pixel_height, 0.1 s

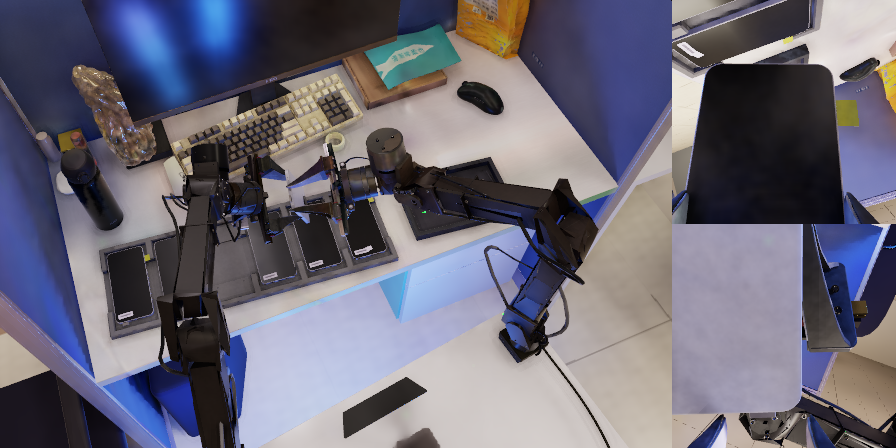R -79 945 624, -98 18 -13, 18 31 -93, 41. L -87 1024 674, 77 54 35, -18 -34 92, 76. Camera 1209, -1 86 52, 100 1 0

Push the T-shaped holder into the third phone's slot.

R294195272502499503501 L294200181499499502486
